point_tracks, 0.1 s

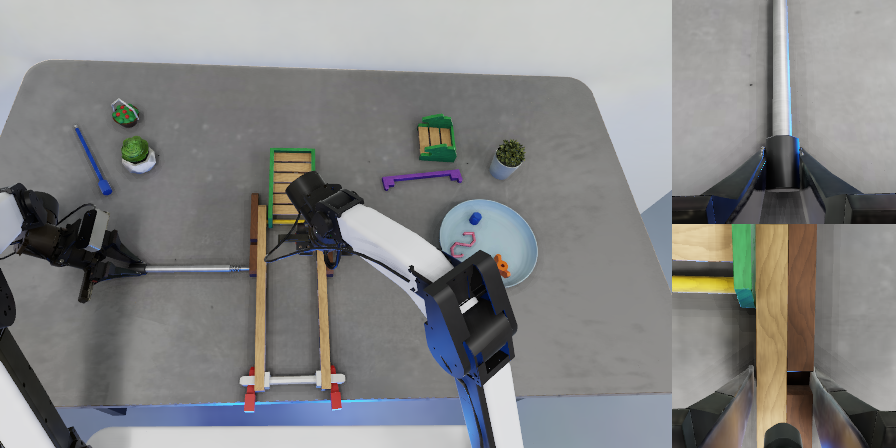R -24 43 918, -9 24 97, 100 -1 9, 32. L -369 80 868, 66 34 67, 4 88 -48, 20. Camera 842, 8 -48 -88
0: (328.0, 233.0, 0.802)
1: (310.2, 246.6, 0.916)
2: (337.1, 246.3, 0.920)
10: (66.5, 247.7, 0.788)
11: (132.8, 277.9, 0.858)
12: (136.5, 257.9, 0.877)

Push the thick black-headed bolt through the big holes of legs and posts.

0: (328.0, 232.9, 0.802)
1: (310.3, 246.4, 0.916)
2: (337.0, 246.2, 0.920)
10: (71.3, 247.4, 0.788)
11: (138.1, 272.4, 0.864)
12: (139.9, 262.4, 0.874)
